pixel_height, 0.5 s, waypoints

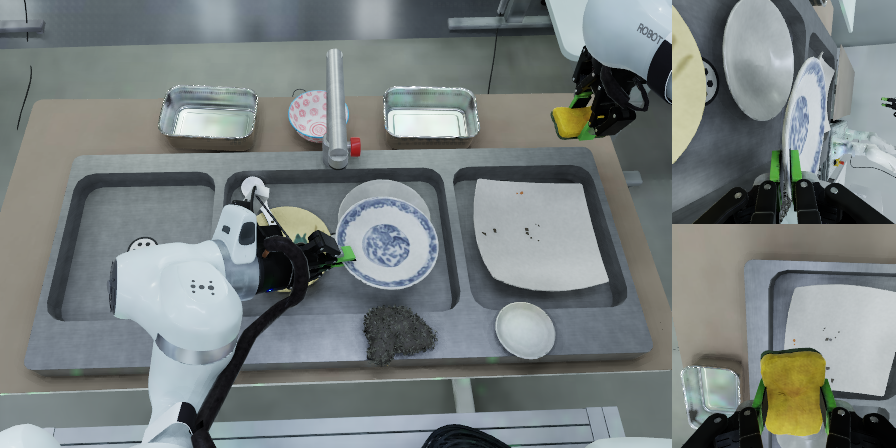R 391 645 534, 0 100 0, 11 0 -99, 44. L 25 761 355, 82 46 34, 43 -89 16, 7. Camera 878, 1 88 48, 100 -2 0

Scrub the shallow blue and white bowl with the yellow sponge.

R582121233500500500460 L391268116498502504494
